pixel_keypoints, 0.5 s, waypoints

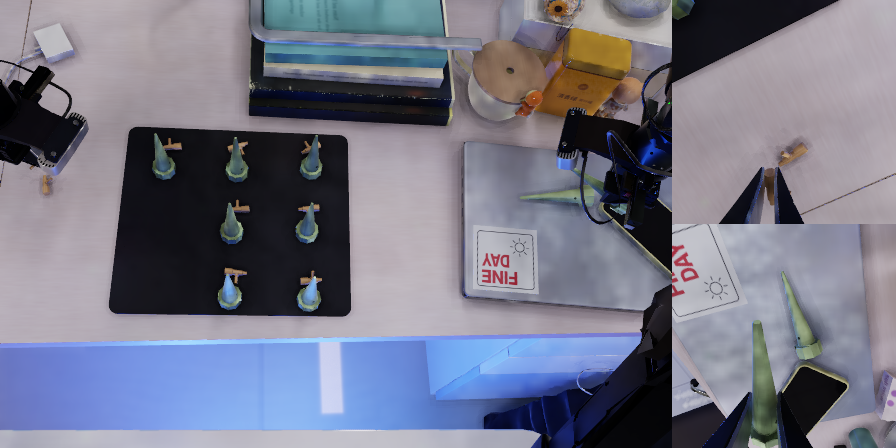R 337 -41 843, -13 39 91, 32 -85 41, 16. L -373 -81 868, 17 48 86, -40 83 -39, 7. Camera 849, 11 -38 -92

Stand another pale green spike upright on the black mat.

R827378499768460503770440496 L151315495203415497212397494
